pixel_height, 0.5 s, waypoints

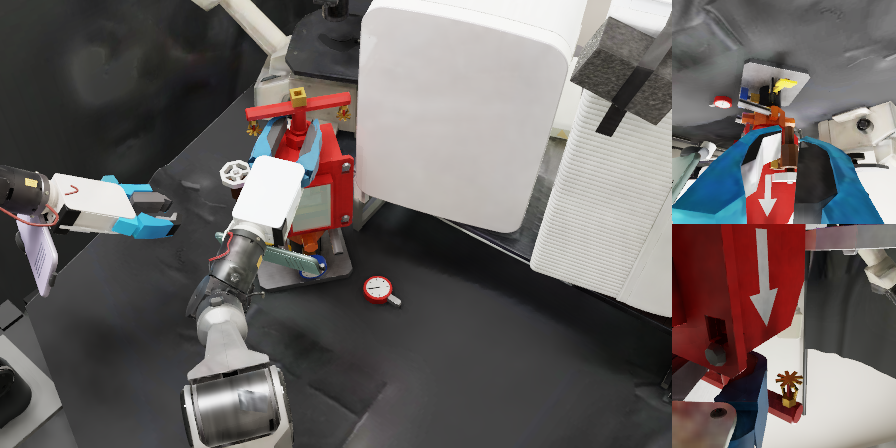R -55 805 831, 26 -7 96, -96 0 26, 32. L -246 925 764, 62 69 37, -51 -1 86, 18. Camera 1119, 0 78 63, 100 0 0

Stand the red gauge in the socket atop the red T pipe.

R295179310488485502501 L172215194500500500499
